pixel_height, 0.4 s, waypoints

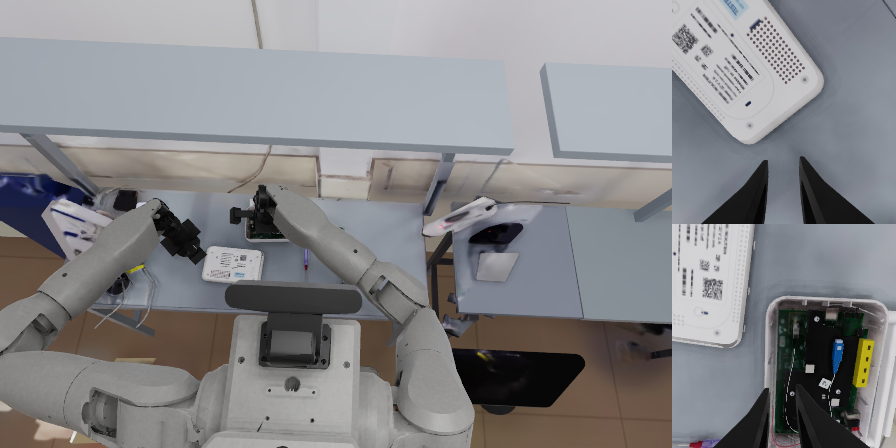R -191 1280 519, -20 98 -2, -9 0 100, 19. L -399 1291 446, 20 97 -13, -70 5 -71, 22. Camera 1372, 2 92 38, 100 -2 0

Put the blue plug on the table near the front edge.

R263213078500506498508 L195248089513535514540
